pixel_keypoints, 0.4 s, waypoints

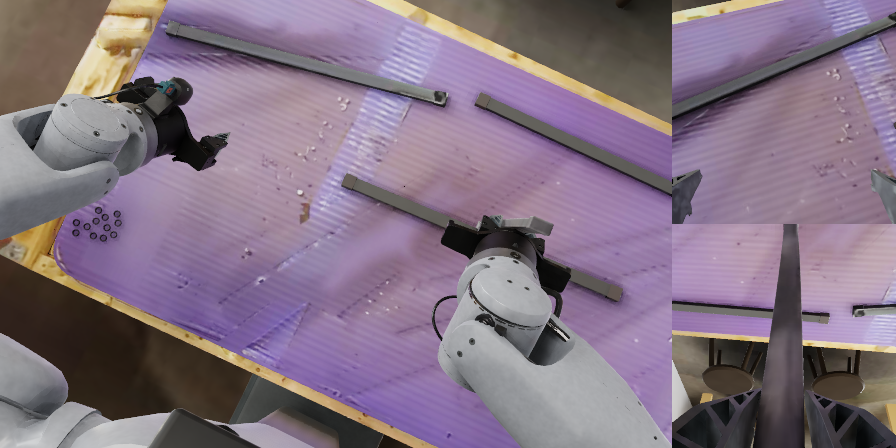R 206 0 941, 24 -40 89, -92 -38 8, 20. L -181 -139 1055, 36 -27 89, 75 65 -11, 83. Camera 1247, 0 -19 -98

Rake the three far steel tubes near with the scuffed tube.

R672573499684511500669501499
